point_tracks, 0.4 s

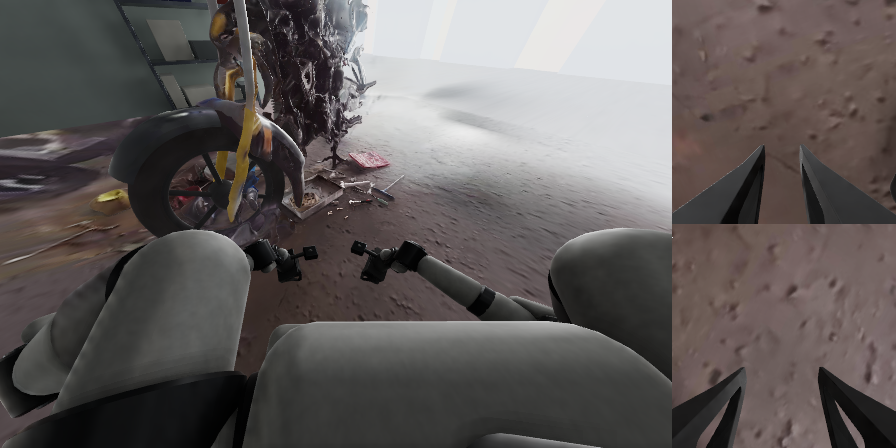R 111 174 692, -39 49 78, 44 -65 62, 59. L -137 184 675, 27 60 75, 32 68 -66, 28. Base. Camera 750, 0 -70 -71
0: (385.3, 260.1, 0.598)
1: (362.3, 280.2, 0.667)
2: (369.5, 262.9, 0.716)
10: (281.4, 260.0, 0.585)
11: (299.1, 281.1, 0.659)
12: (296.6, 269.5, 0.691)
base: (0.000, 0.000, 0.000)

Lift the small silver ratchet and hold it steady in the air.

0: (385.4, 260.2, 0.598)
1: (362.3, 280.3, 0.667)
2: (369.6, 262.8, 0.717)
10: (281.4, 260.0, 0.585)
11: (299.1, 281.0, 0.660)
12: (296.5, 269.5, 0.691)
base: (0.015, -0.013, 0.017)
